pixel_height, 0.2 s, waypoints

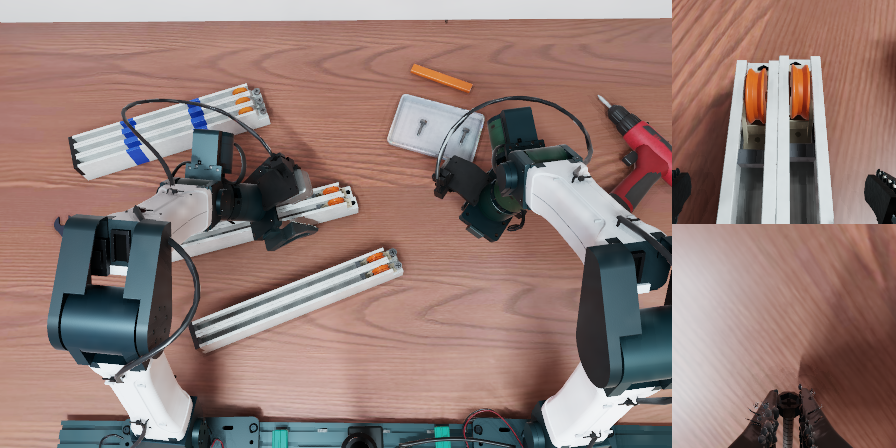R 190 865 325, -19 97 13, 57 0 82, 11. L -86 857 344, 75 64 19, 25 -1 -97, 80. Camera 900, -4 94 34, 100 4 0

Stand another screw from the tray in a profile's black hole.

R469218033503491505489 L303206043
